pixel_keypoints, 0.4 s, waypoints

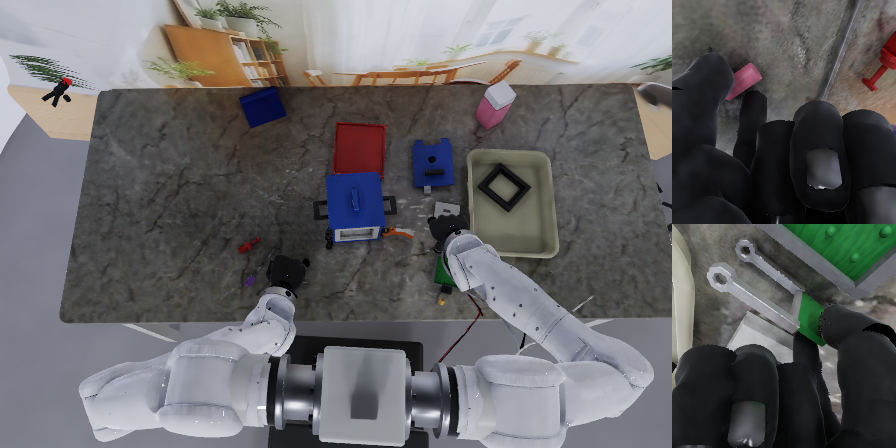R 266 45 1306, -28 40 87, -24 85 -46, 12, tips -3 -134 207, 2 -145 193, -25 -123 111, 3 -113 108, 6 -116 93. L -117 144 1292, 17 34 92, 6 -94 34, 18, tips 20 140 195, 29 163 185, -4 137 98, 19 125 96, 23 129 78. Camera 1277, 0 -34 -94

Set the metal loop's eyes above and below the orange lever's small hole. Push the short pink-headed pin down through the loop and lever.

R624501506602522504600534506 L443566505456576504455593506m500500500
